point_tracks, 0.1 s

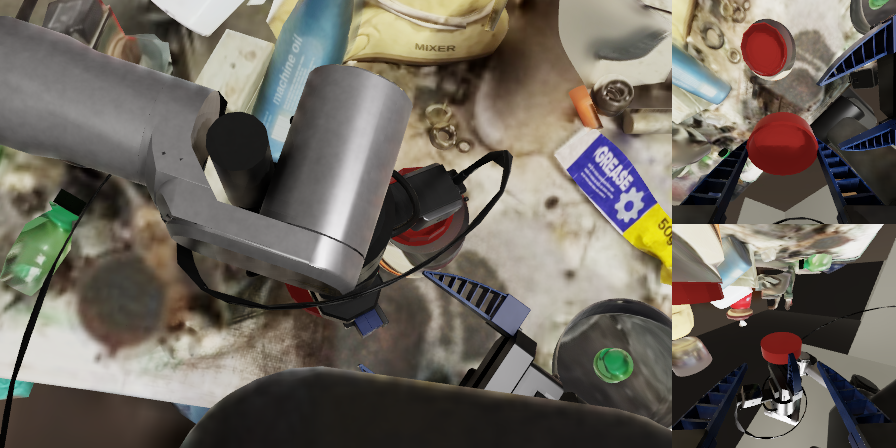R 63 95 716, -81 -59 1, -58 79 -19, 102. L -7 43 712, 0 23 97, 50 84 -20, 85. Camera 928, 0 -24 -97
0: (509.1, 402.9, 0.715)
1: (440.9, 273.3, 0.728)
2: (366.5, 381.0, 0.705)
10: (326.9, 242.9, 0.595)
11: (357.4, 319.7, 0.701)
12: (300.4, 222.5, 0.723)

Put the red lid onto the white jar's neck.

0: (482.5, 382.0, 0.715)
1: (414.8, 252.5, 0.727)
2: (339.5, 359.8, 0.703)
10: (326.7, 242.7, 0.595)
11: (345.9, 300.3, 0.705)
12: (311.0, 240.8, 0.718)
